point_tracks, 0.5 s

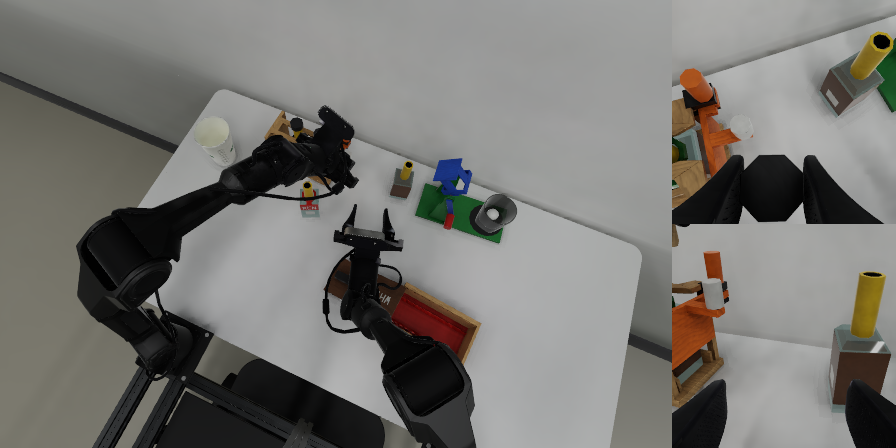R 77 -25 822, 14 -86 49, 99 14 -4, 61. L 15 -133 767, 45 -16 88, 71 66 -24, 27. Camera 869, 0 -34 -94
0: (365.1, 262.3, 0.764)
1: (352.5, 210.3, 0.824)
2: (388.8, 215.3, 0.821)
10: (314.2, 159.7, 0.661)
11: (351.6, 166.6, 0.761)
12: (335.2, 152.3, 0.773)

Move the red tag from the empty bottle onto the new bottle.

0: (335.9, 270.8, 0.752)
1: (320.8, 219.1, 0.815)
2: (358.1, 221.2, 0.812)
10: (313.7, 159.0, 0.662)
11: (346.4, 161.5, 0.765)
12: (339.5, 155.5, 0.769)
